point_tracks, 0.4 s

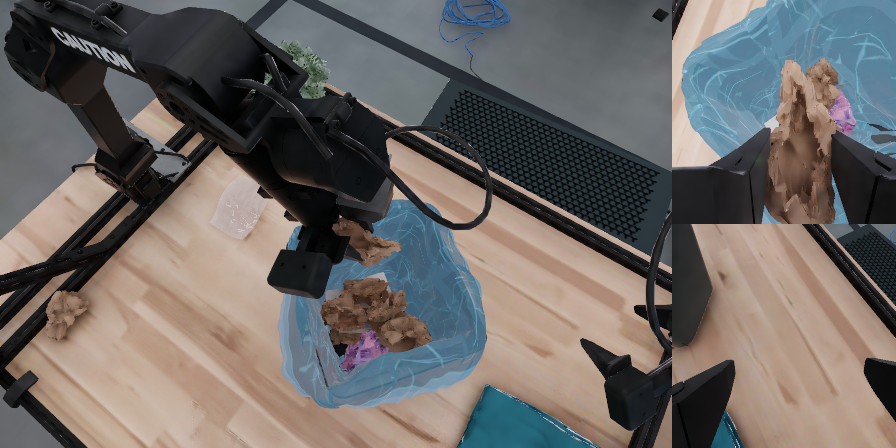R 331 125 505, -31 -24 92, 88 -43 18, 79. L 24 19 474, 49 50 71, -32 86 -38, 30. Camera 710, -1 -41 -91
0: (737.3, 391.3, 0.394)
1: (585.2, 350.7, 0.496)
2: (649.6, 310.5, 0.514)
10: (297.9, 178.9, 0.389)
11: (351.2, 262.1, 0.464)
12: (365.0, 222.1, 0.484)

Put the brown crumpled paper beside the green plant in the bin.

0: (737.4, 391.1, 0.394)
1: (585.0, 350.8, 0.496)
2: (649.7, 310.4, 0.514)
10: (329.0, 220.5, 0.400)
11: (370.7, 298.3, 0.475)
12: (387.5, 261.4, 0.492)
